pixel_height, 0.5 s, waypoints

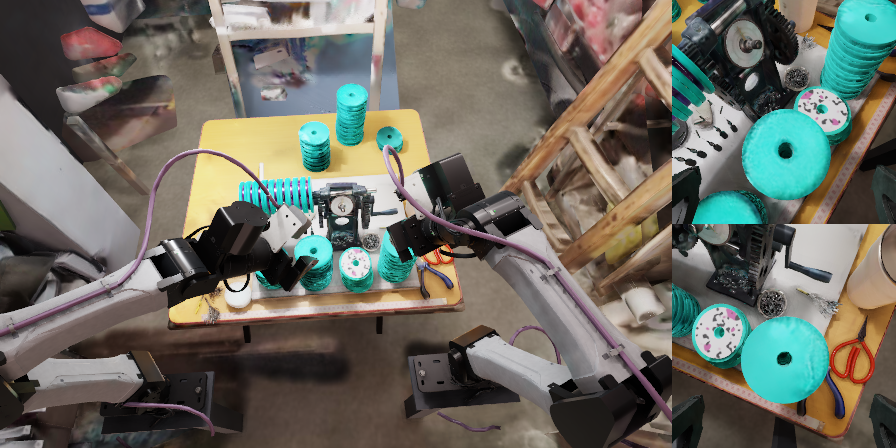R 141 655 364, -22 88 43, 89 0 46, 88. L -81 670 342, 58 65 49, 64 0 -77, 89. Camera 878, -1 87 50, 100 1 0

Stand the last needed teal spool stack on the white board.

R415230224500500500501 L296247208499501501501
